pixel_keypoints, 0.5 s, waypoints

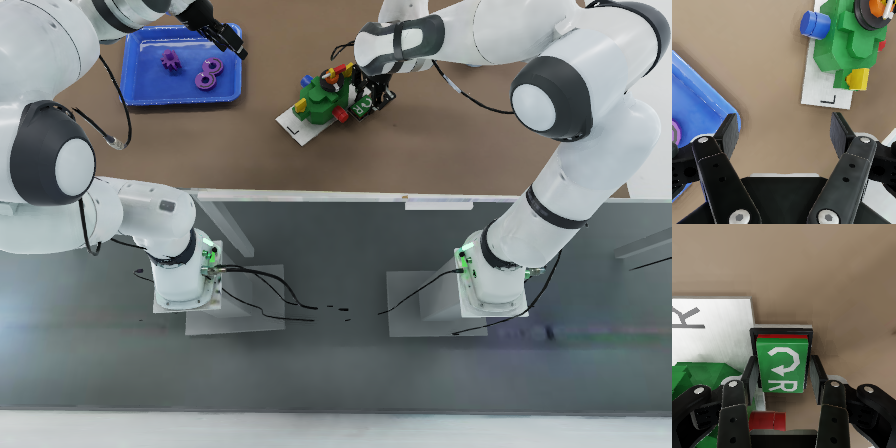R 79 -327 1139, -22 44 87, 67 72 -20, 49. L -241 -408 983, 41 29 86, 72 47 -50, 74. Camera 1001, 1 -31 -95

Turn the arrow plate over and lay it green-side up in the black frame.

R543269493519305494538333493 L364189500410251502388237498
